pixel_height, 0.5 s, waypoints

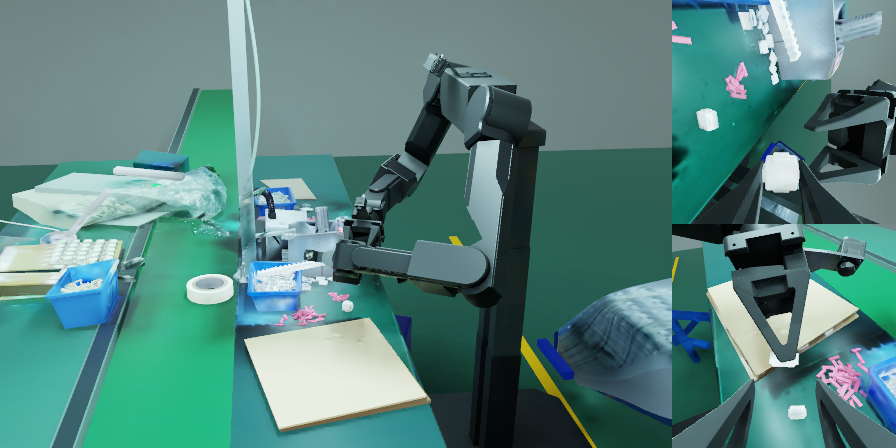R 51 724 1766, -26 41 -87, -96 2 29, 48. L 37 736 1718, 7 48 87, 16 -87 47, 27. Camera 877, 0 34 94, 100 0 0

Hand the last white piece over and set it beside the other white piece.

R355253154499500501501 L350263148506497498488
